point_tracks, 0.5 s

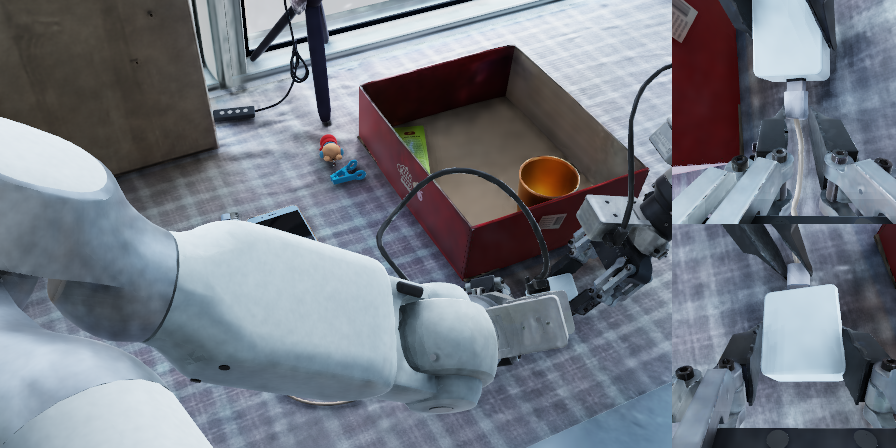R 250 90 872, -60 63 49, -16 -70 69, 42. L 204 100 868, 41 0 91, 20 98 -9, 14. Camera 719, 0 -69 -72
0: (634.6, 237.5, 0.812)
1: (561.8, 322.6, 0.850)
2: (542.6, 281.5, 0.893)
10: (489.5, 323.0, 0.758)
11: (516.1, 324.8, 0.866)
12: (509.6, 295.9, 0.869)

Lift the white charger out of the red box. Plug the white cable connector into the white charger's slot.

0: (635.1, 237.7, 0.813)
1: (555.6, 308.3, 0.865)
2: (549.4, 295.0, 0.879)
10: (502.3, 321.2, 0.757)
11: (526.8, 317.2, 0.865)
12: (523.0, 300.1, 0.867)
